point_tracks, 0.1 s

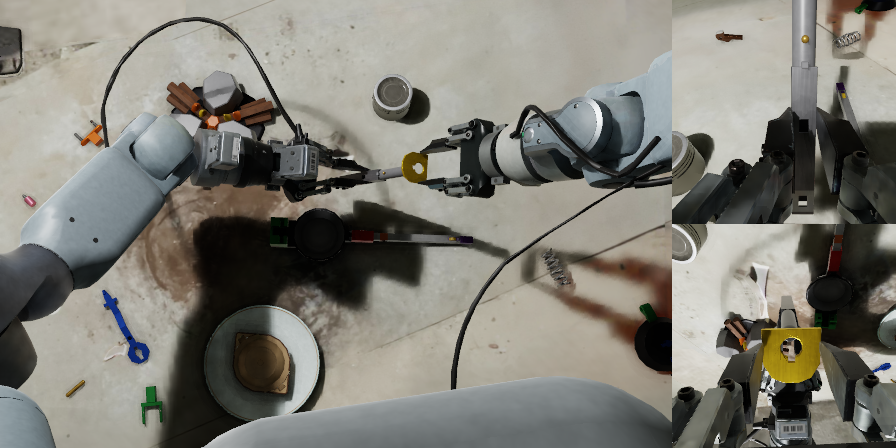R 116 -73 1004, -54 5 84, -6 99 -9, 39. L 42 -68 1105, 92 8 38, -5 99 -9, 15. Camera 1204, 0 -20 -98
0: (491.6, 156.5, 0.903)
1: (427.0, 145.0, 1.006)
2: (424.7, 190.0, 1.001)
10: (285.8, 167.5, 1.060)
11: (365.0, 188.7, 1.104)
12: (366.1, 164.4, 1.107)

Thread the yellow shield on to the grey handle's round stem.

0: (489.0, 157.9, 0.908)
1: (424.2, 161.0, 1.010)
2: (423.4, 176.2, 1.008)
10: (285.7, 167.5, 1.060)
11: (365.1, 183.6, 1.104)
12: (365.8, 169.7, 1.106)
